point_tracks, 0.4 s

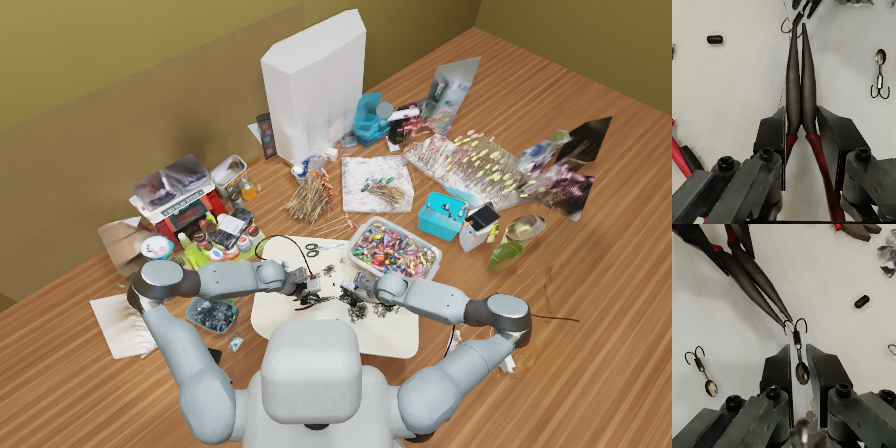R 16 282 1418, -55 27 79, 40 -75 53, 12. L -65 286 1406, 49 41 77, 20 81 -56, 20. Camera 1370, 0 -57 -82
0: (359.0, 294.5, 1.323)
1: (338.6, 301.8, 1.410)
2: (341.9, 294.6, 1.427)
10: (300.8, 291.2, 1.313)
11: (319.6, 304.8, 1.394)
12: (317.8, 295.0, 1.417)

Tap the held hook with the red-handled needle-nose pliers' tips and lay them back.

0: (359.1, 294.5, 1.323)
1: (339.3, 300.5, 1.413)
2: (341.3, 296.0, 1.424)
10: (301.6, 292.2, 1.321)
11: (319.8, 303.2, 1.408)
12: (318.9, 298.3, 1.419)
